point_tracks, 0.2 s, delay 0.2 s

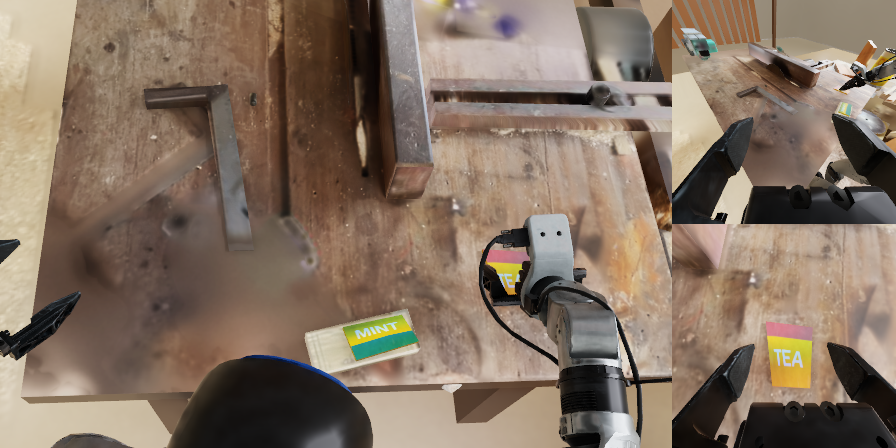R 230 58 922, -13 -23 96, 99 -4 12, 80. L -279 47 678, 61 -51 60, 77 56 -30, 82. Camera 857, 9 -44 -89
0: (555.6, 300.5, 0.807)
1: (478.2, 271.1, 0.916)
2: (553.0, 267.1, 0.929)
10: (-83.3, 353.4, 0.606)
11: (75.3, 306.2, 0.663)
12: (4.7, 243.0, 0.693)

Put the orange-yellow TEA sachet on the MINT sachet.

0: (550.7, 306.2, 0.823)
1: (475.6, 277.3, 0.932)
2: (546.3, 273.2, 0.945)
10: (-83.2, 353.4, 0.605)
11: (75.4, 306.3, 0.663)
12: (4.8, 243.1, 0.693)
